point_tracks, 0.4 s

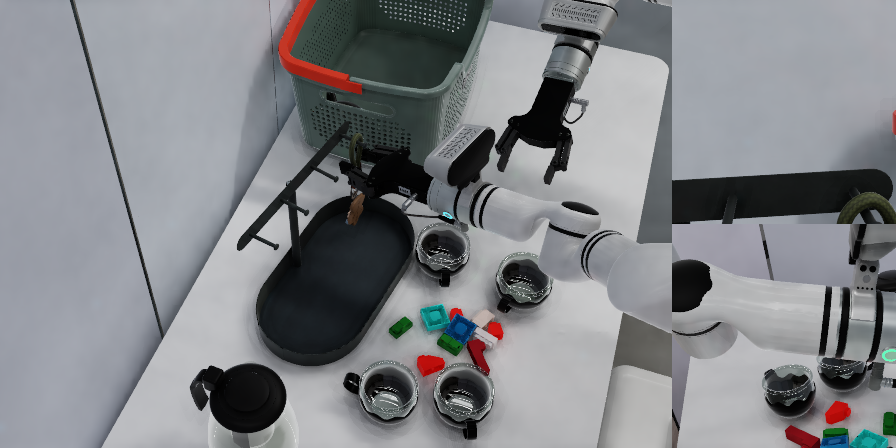R 258 -77 1233, -41 88 -24, -86 -28 43, 58. L 28 -86 1254, -76 -31 57, 62 -60 50, 24. Camera 1060, 0 -64 -77
0: (557.4, 92.5, 1.262)
1: (554.1, 174.9, 1.216)
2: (499.3, 160.2, 1.250)
10: (427.6, 186.7, 1.186)
11: (365.8, 152.8, 1.266)
12: (346.4, 171.0, 1.243)

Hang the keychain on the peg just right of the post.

10: (427.1, 186.4, 1.186)
11: (359.9, 158.0, 1.259)
12: (351.1, 166.3, 1.249)
